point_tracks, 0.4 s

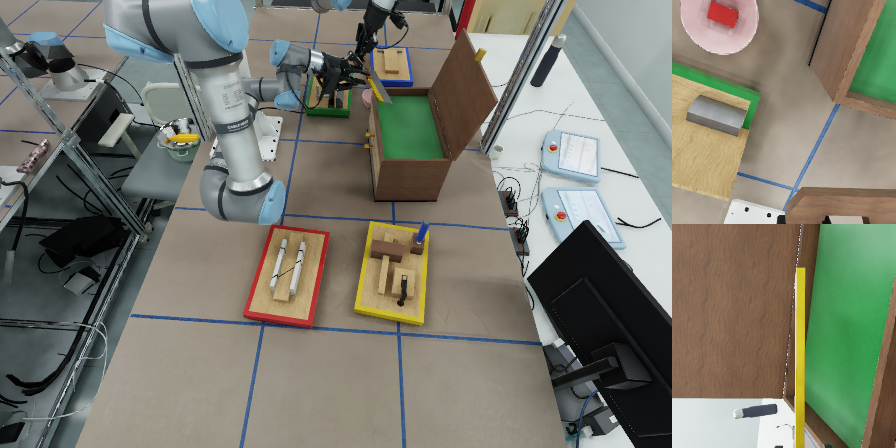R 97 -501 1183, 88 4 47, -40 61 69, 30. L 83 -615 1261, -37 63 69, 29 78 -55, 26. Camera 1006, 1 -57 -82
0: (333.3, 68.7, 1.127)
1: (367.7, 71.0, 1.166)
2: (361.0, 84.1, 1.200)
10: (373.3, 21.7, 1.178)
11: (360.8, 58.7, 1.248)
12: (356.7, 52.3, 1.273)

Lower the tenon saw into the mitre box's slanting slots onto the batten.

0: (336.0, 69.1, 1.129)
1: (370.2, 71.3, 1.168)
2: (363.5, 84.3, 1.203)
10: (373.4, 21.7, 1.178)
11: (359.7, 56.9, 1.255)
12: (357.9, 54.1, 1.266)
